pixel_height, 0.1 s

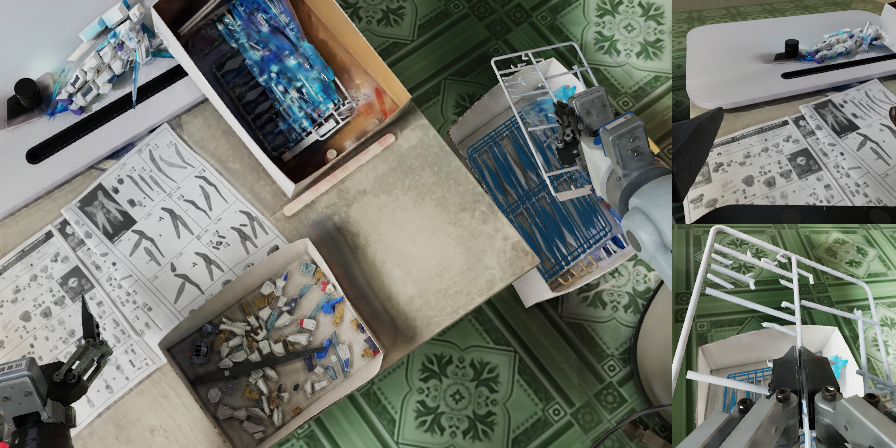R 302 999 519, -19 61 77, 89 -22 39, 4. L -323 860 208, -24 26 94, 97 -2 25, 101. Camera 1245, 0 94 33, 100 0 0

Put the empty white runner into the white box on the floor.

R553121214494496490496
